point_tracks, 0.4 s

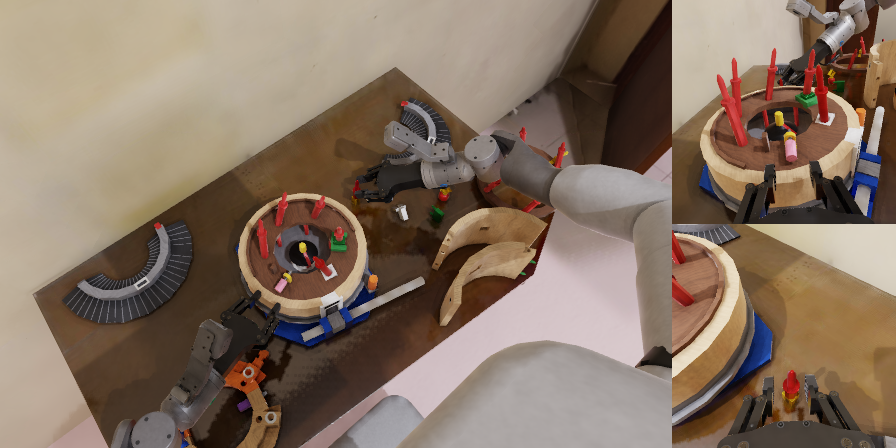R 53 -78 994, -86 15 49, 12 -87 48, 29. L -120 136 817, 52 -66 54, 85 49 -22, 34. Camera 901, 0 -48 -88
0: (416.2, 175.2, 0.936)
1: (360.6, 196.6, 0.983)
2: (362.8, 176.8, 1.006)
10: (219.7, 361.2, 0.752)
11: (278.4, 311.9, 0.811)
12: (252.8, 295.5, 0.823)

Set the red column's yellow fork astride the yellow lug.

0: (410.0, 175.1, 0.941)
1: (355.1, 195.7, 0.989)
2: (357.3, 177.3, 1.011)
10: (219.6, 361.0, 0.752)
11: (278.5, 311.9, 0.811)
12: (252.7, 295.4, 0.823)
